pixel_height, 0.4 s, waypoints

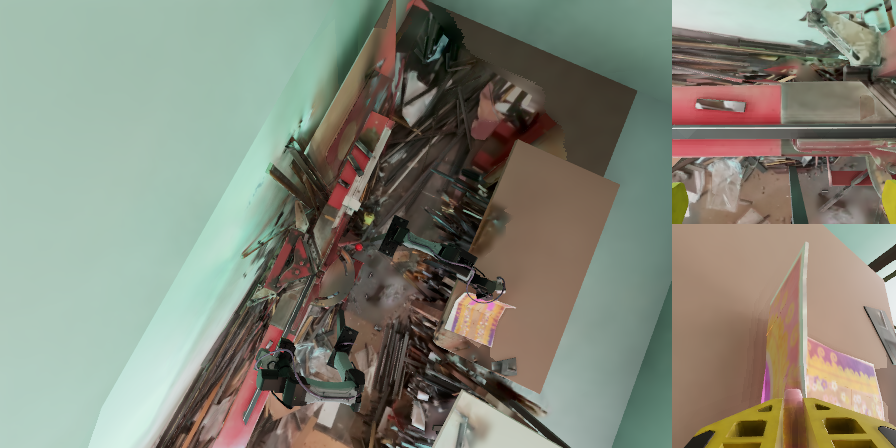R 773 1469 -230, 71 46 -53, -19 -61 -77, 9. L -239 1183 -410, -41 89 19, 41 0 91, 94. Camera 1578, 0 100 9, 100 0 0

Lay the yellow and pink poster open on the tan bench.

R489292090502501501491 L276354395
